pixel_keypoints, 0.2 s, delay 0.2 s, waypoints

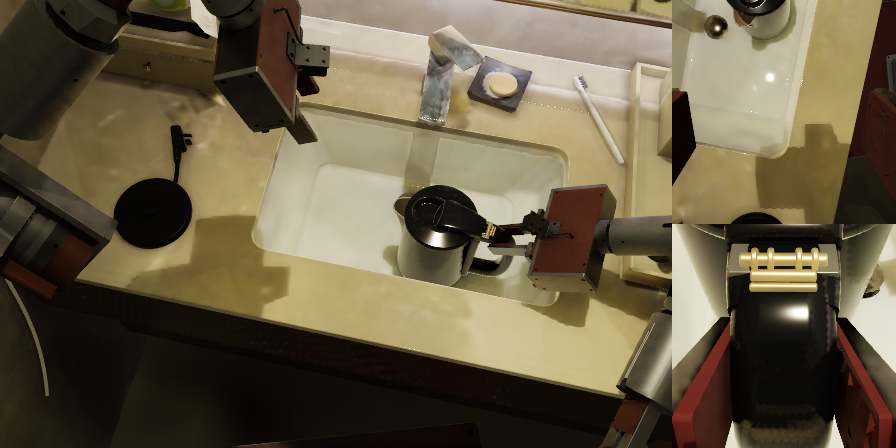R 256 25 1033, -71 4 70, 36 -84 41, 27. L -34 -126 738, 33 43 84, -2 89 -45, 58. Camera 947, 0 -45 -90

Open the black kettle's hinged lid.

R737520504662533509665516498 L424221500468376498472285501
